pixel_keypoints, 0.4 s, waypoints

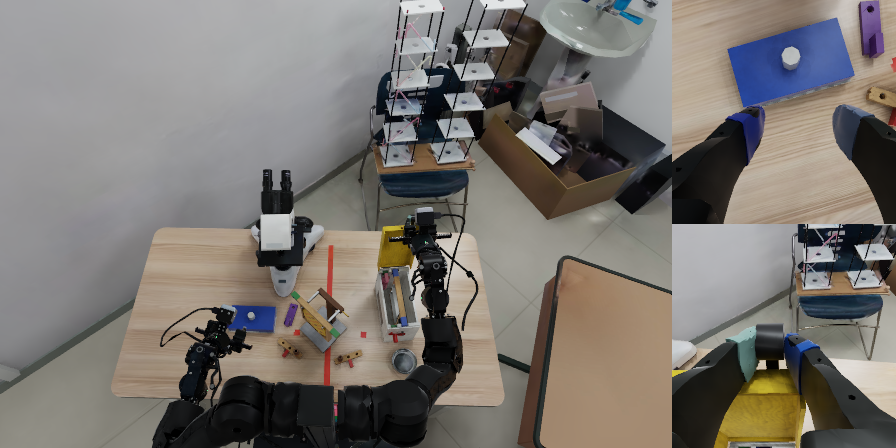R 217 -14 1142, -8 -59 81, 100 -6 5, 16. L -294 303 1196, 19 -12 97, 95 27 -15, 45. Camera 1325, 1 -52 -85

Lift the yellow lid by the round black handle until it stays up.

R586531503566491503585489503 L382678500410657500392649499
